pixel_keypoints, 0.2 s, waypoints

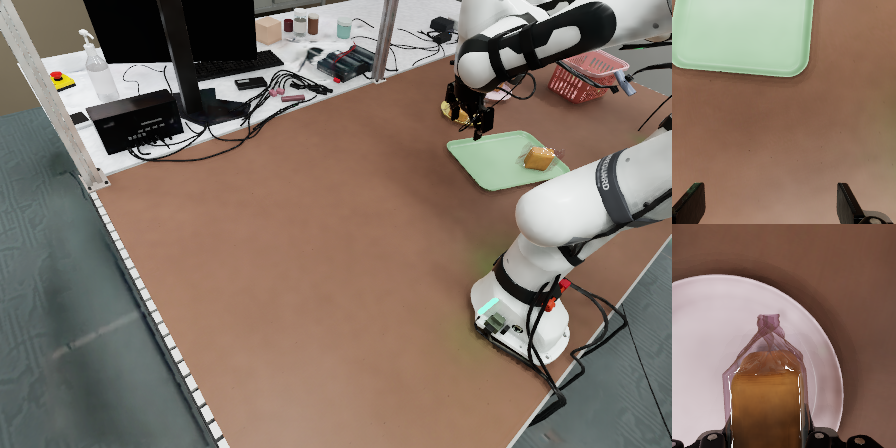R 711 -634 1610, -9 65 75, 63 -54 55, 41. L 335 -245 949, 19 54 82, 42 71 -57, 89. Camera 767, 10 -66 -75

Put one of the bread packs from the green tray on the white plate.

R673244500657290498663281502 L634301500642377500616342500
